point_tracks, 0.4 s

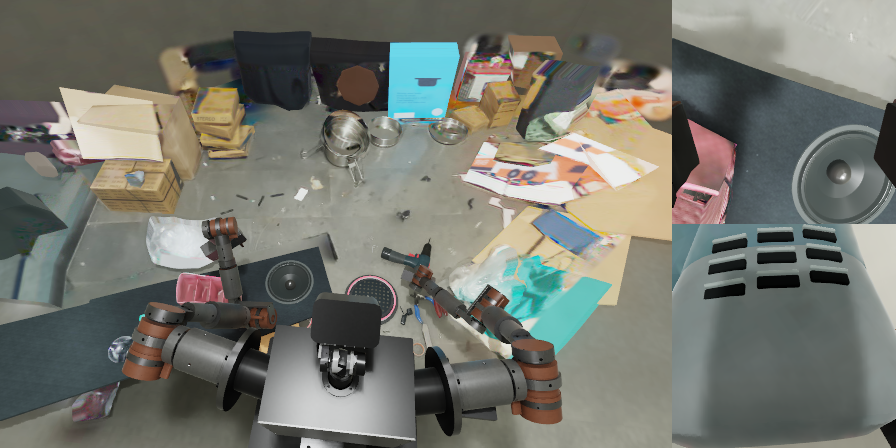R 398 238 1675, 28 -5 96, 91 35 -24, 61. L -404 99 1364, -1 29 96, 82 -55 18, 72. Camera 1540, 2 -57 -82
0: (418.1, 278.8, 1.560)
1: (411.3, 270.6, 1.685)
2: (427.7, 277.1, 1.665)
10: (222.8, 241.9, 1.249)
11: (242.2, 242.8, 1.372)
12: (221.6, 256.1, 1.356)

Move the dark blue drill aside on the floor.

0: (418.0, 278.9, 1.562)
1: (415.1, 272.2, 1.682)
2: (423.6, 275.5, 1.672)
